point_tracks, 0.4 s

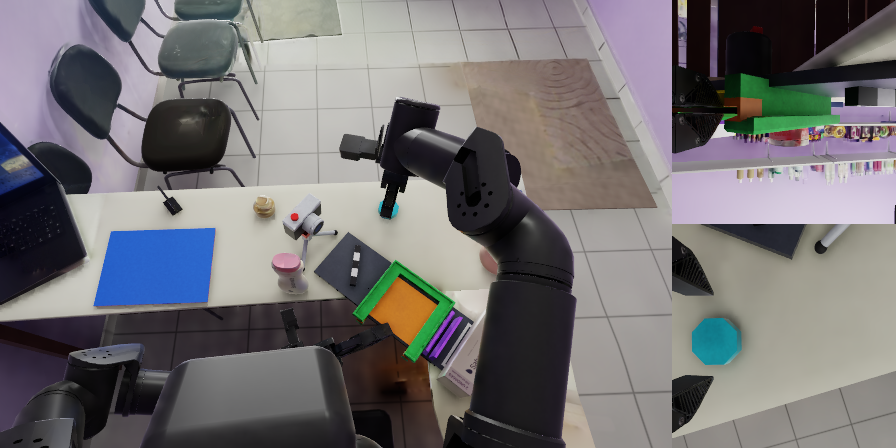R 132 -53 995, 0 45 89, 28 -86 43, 72. L 106 233 879, 92 -35 18, 0 -45 -89, 5. Camera 919, 0 -45 -89
0: (395.6, 175.4, 0.888)
1: (385.2, 218.3, 0.975)
2: (393.3, 187.3, 1.015)
10: (334.2, 353.3, 0.857)
11: (385.4, 329.6, 0.867)
12: (384.2, 332.1, 0.890)

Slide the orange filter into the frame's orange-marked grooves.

0: (395.6, 175.4, 0.888)
1: (385.2, 218.4, 0.975)
2: (393.3, 187.2, 1.015)
10: (334.9, 352.6, 0.858)
11: (386.4, 328.2, 0.862)
12: (384.5, 332.0, 0.896)
